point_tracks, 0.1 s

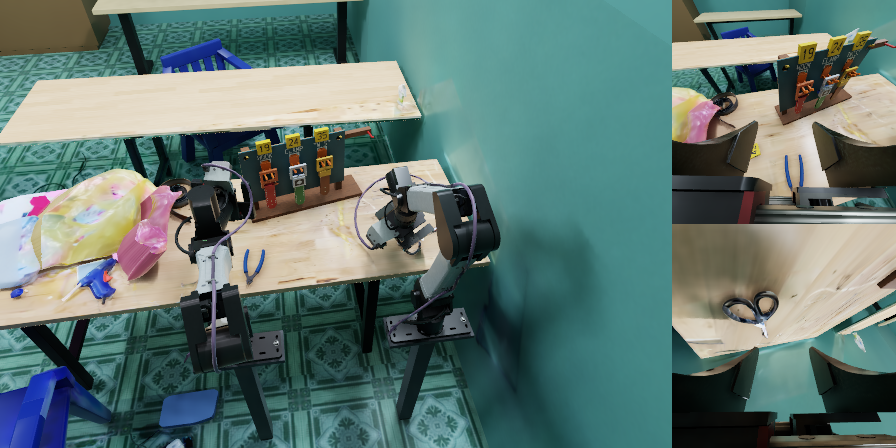R 219 -8 1259, 9 29 95, -58 -76 29, 81. L -261 -73 1120, 8 -65 75, 100 5 -6, 87. Camera 974, 0 -70 -72
0: (416.2, 207.2, 1.145)
1: (424.1, 234.6, 1.245)
2: (401.7, 207.7, 1.274)
10: (220.0, 226.4, 1.029)
11: (253.9, 196.4, 1.117)
12: (212.5, 194.2, 1.123)

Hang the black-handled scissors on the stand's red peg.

0: (416.6, 210.7, 1.148)
1: (429.4, 241.7, 1.235)
2: (403.5, 216.1, 1.278)
10: (220.0, 226.3, 1.029)
11: (253.9, 196.3, 1.117)
12: (212.4, 194.2, 1.123)
